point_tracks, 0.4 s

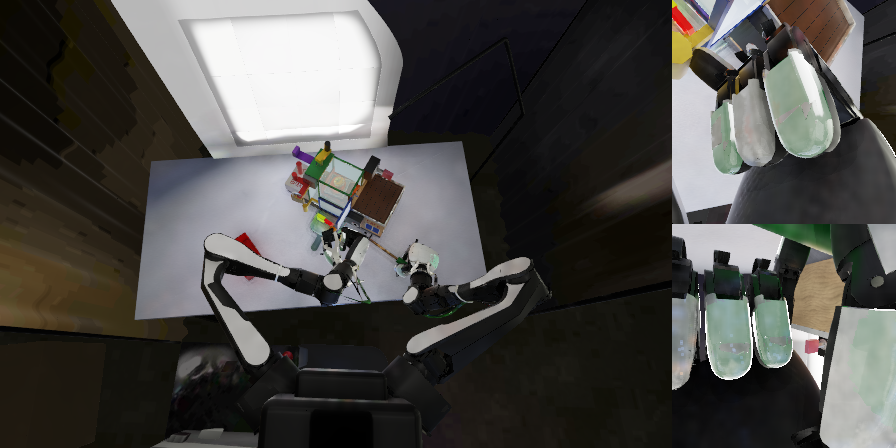R 224 130 1181, -67 -19 71, -56 76 -32, 18, tips 45 99 72, 49 54 77, 24 79 11, 36 79 -5, 51 78 -21. L -12 44 1064, -52 -22 82, 82 -40 41, 15, tips 20 -96 66, 22 -53 69, 16 -78 7, 32 -76 -5, 50 -74 -17. Camera 1191, 1 -35 -94
0: (432.5, 272.4, 1.096)
1: (404.5, 257.6, 1.188)
2: (398.9, 266.7, 1.175)
3: (0.045, 0.099, 0.072)
4: (0.049, 0.054, 0.077)
5: (0.024, 0.079, 0.011)
6: (0.036, 0.079, -0.005)
7: (0.051, 0.078, -0.021)
10: (354.1, 249.3, 0.965)
11: (336.6, 236.0, 1.071)
12: (327.3, 240.7, 1.057)
13: (0.020, -0.096, 0.066)
14: (0.022, -0.053, 0.069)
15: (0.016, -0.078, 0.007)
16: (0.032, -0.076, -0.005)
17: (0.050, -0.074, -0.017)

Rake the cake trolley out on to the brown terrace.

0: (434.1, 270.9, 1.086)
1: (404.6, 257.5, 1.174)
2: (401.6, 262.2, 1.168)
10: (352.7, 249.0, 0.966)
11: (332.6, 236.9, 1.068)
12: (327.3, 239.6, 1.059)
